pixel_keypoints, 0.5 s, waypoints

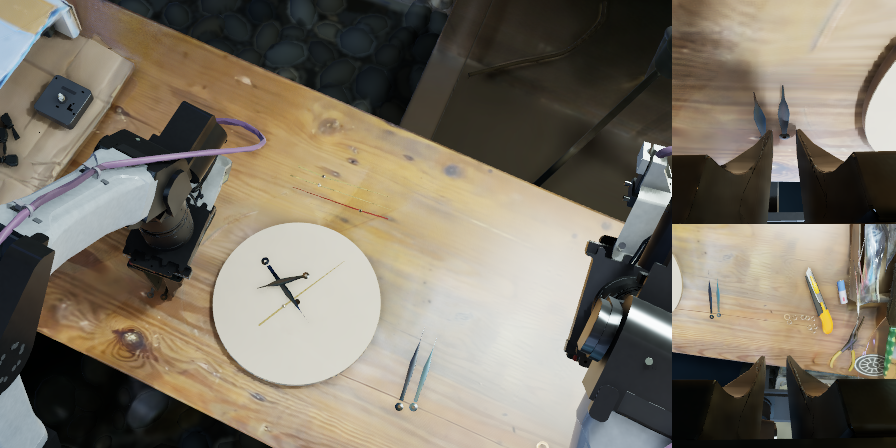R 223 91 816, 14 -11 98, 96 26 -10, 16. L -199 67 1142, 0 36 93, 94 33 -12, 17. Camera 1111, 0 -35 -94

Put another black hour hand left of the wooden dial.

R642615596617619583657595584 L211454334271482358243467358
